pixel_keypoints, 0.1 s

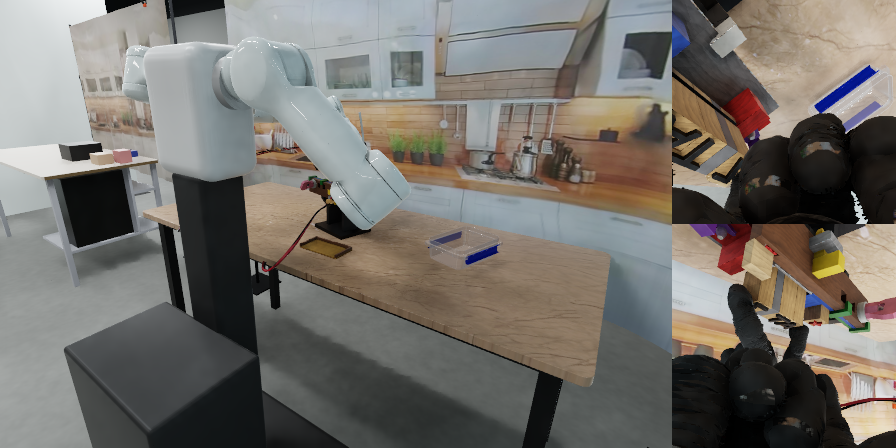R -16 -178 1151, -35 63 70, -47 53 -71, 68, tips -30 -110 196, -30 -195 196, 6 -121 124, 17 -127 123, 27 -118 106. L 58 -162 1263, 5 94 34, 60 25 -76, 68, tips -29 99 198, -28 180 202, 3 115 136, 20 117 137, 34 114 113. Camera 485, 0 -94 -34

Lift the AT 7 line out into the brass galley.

R509367500502403503487423497t501500500i501501500m500500500r500500500 L516370497525427501509422495i499501500m500500500l500500500
